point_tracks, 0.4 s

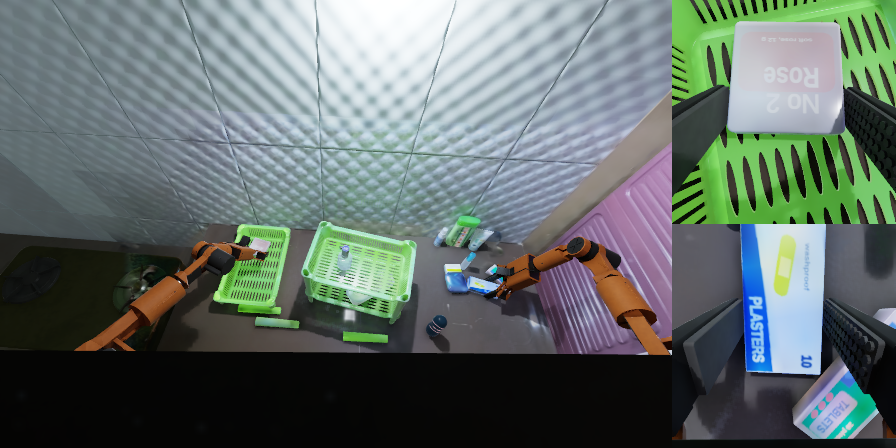R 518 218 990, -25 50 83, 33 -76 56, 52. L -293 102 1074, 18 10 98, 94 27 -20, 68. Base. Camera 944, 0 -59 -81
0: (515.3, 275.8, 0.890)
1: (488.0, 297.7, 0.970)
2: (488.7, 278.8, 1.010)
10: (240.3, 251.5, 0.957)
11: (267.3, 255.2, 1.066)
12: (246.0, 248.3, 1.083)
base: (0.000, 0.000, 0.000)

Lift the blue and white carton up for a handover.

0: (515.3, 275.7, 0.890)
1: (488.0, 296.7, 0.972)
2: (488.6, 279.8, 1.008)
10: (240.4, 251.3, 0.956)
11: (267.9, 255.0, 1.065)
12: (245.6, 247.8, 1.083)
